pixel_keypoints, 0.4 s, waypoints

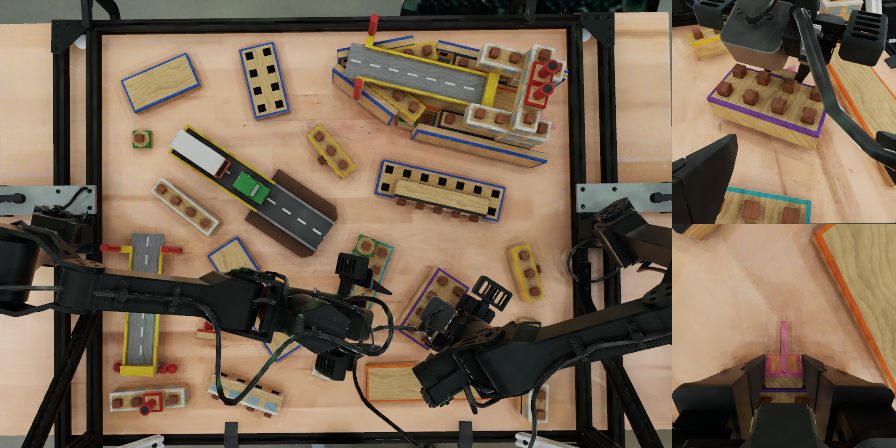R 205 171 814, 1 2 100, -55 83 -1, 31. L 67 148 739, 80 21 56, -21 98 -6, 79. Camera 851, 0 -2 -100

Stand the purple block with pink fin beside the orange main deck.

R635669512620640510614655510 L479630500536690500549593500
